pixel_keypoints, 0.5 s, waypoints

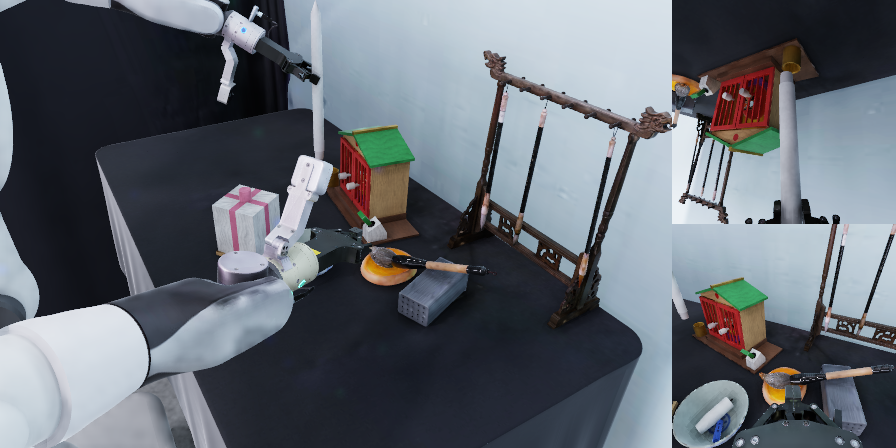R 30 17 846, 56 -25 79, 82 30 -49, 0. L -47 -315 1167, 86 51 9, 17 -44 88, 23. Camera 621, 0 -84 -54

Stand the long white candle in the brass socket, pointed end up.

R473552500 L442240497491284490487291500
